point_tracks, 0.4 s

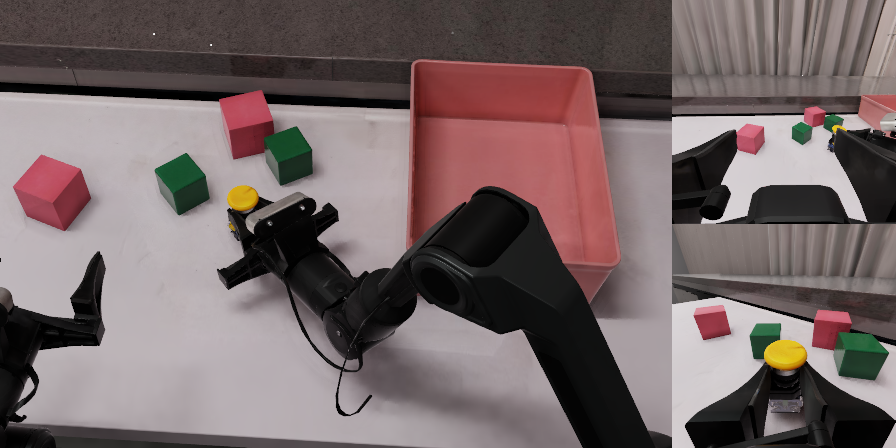R -108 -16 1017, -61 -55 58, 79 -49 37, 28. L -286 39 816, 11 -73 67, 99 9 -6, 100. Camera 856, 0 -60 -80
0: (305.0, 268.4, 0.948)
1: (230.3, 220.7, 1.008)
2: (263.4, 201.6, 1.026)
10: (-5.0, 368.5, 0.735)
11: (102.1, 269.6, 0.813)
12: (-18.0, 258.1, 0.820)

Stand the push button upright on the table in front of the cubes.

0: (305.2, 270.4, 0.953)
1: (239.8, 214.9, 1.015)
2: (253.5, 206.9, 1.022)
